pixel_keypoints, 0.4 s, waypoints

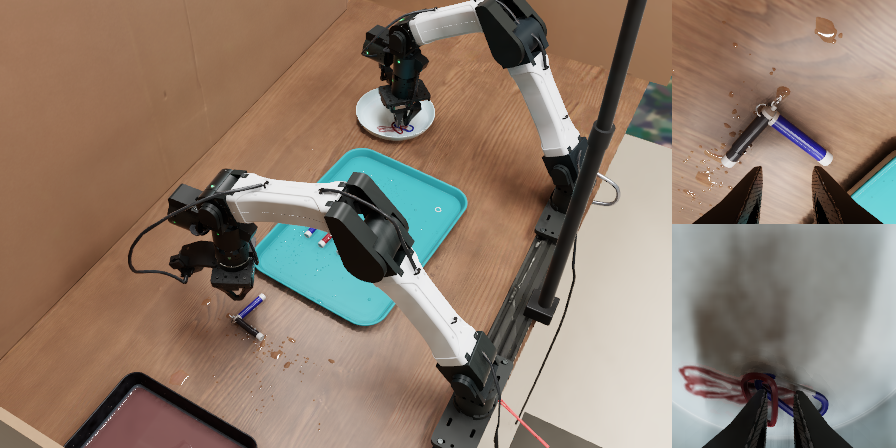R 151 -235 1656, 1 66 75, 96 -21 17, 16. L -173 116 1278, -1 66 75, 3 -75 66, 27. Camera 1120, 0 -66 -76

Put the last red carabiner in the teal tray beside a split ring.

R568285500559350500571347500 L394534494391583493410610499
